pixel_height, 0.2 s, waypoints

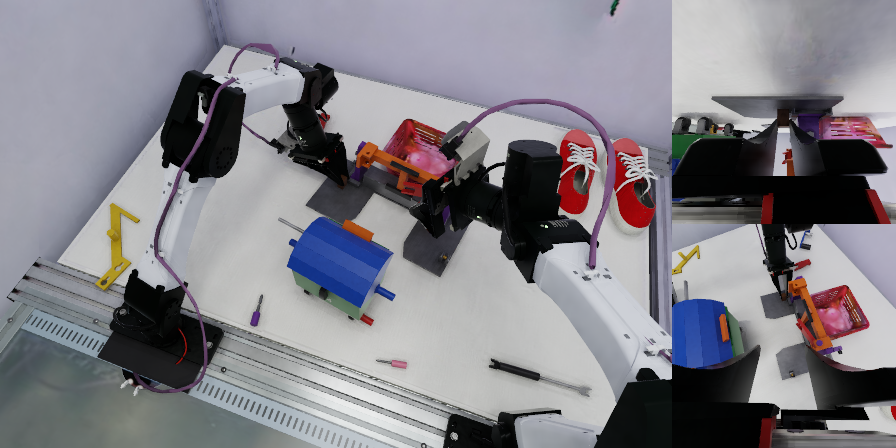R 161 614 435, -60 42 68, 75 0 66, 72. L 15 771 597, 31 93 -21, 54 1 84, 18. Camera 800, 1 85 53, 100 -1 0

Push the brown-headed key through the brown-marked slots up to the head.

R430198186500500500501 L342176030503499499495
